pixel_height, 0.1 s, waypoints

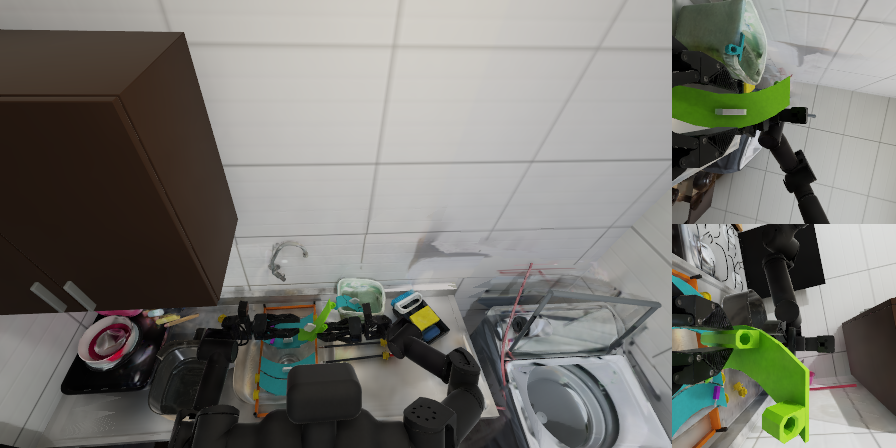R -30 1127 511, -99 9 -7, -6 18 98, 18. L -118 1093 524, 100 0 5, 5 -17 -98, 40. Camera 1352, 2 72 70, 100 -3 0

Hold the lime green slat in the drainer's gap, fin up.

R320332229501500501482 L297325260500500500499
